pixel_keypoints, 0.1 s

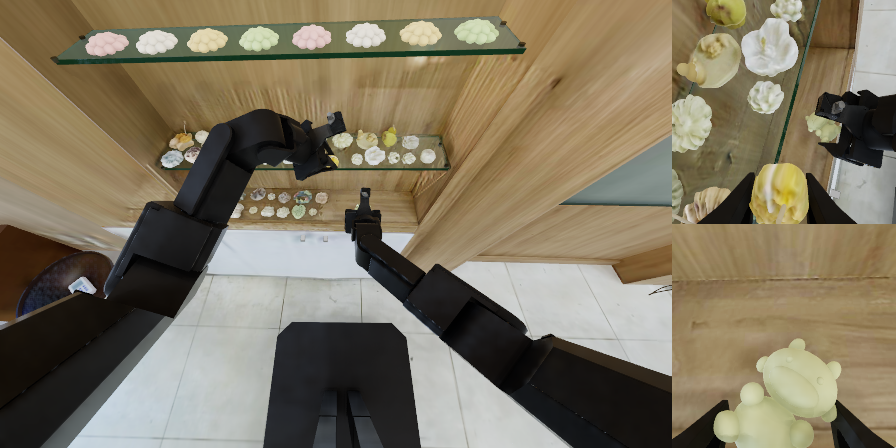R 81 -32 707, 2 -35 94, 100 3 -1, 58. L -12 -144 489, 61 1 79, 24 95 -20, 28. Base. Camera 716, 0 -49 -87

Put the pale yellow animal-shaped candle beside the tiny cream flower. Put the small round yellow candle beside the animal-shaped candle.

R523507499506489495526486502 L452390493497423491492399488 B500500500
